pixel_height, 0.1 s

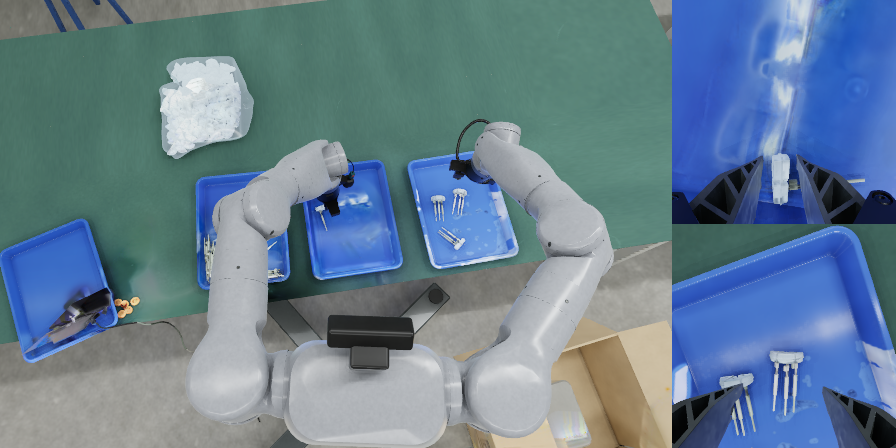R 361 1158 527, 2 99 14, 98 0 -19, 52. L -26 1238 488, 0 100 0, 34 0 -94, 23. Camera 1268, 0 94 33, 100 0 0

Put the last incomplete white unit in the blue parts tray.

R469180110500500500501 L326205027500500500501
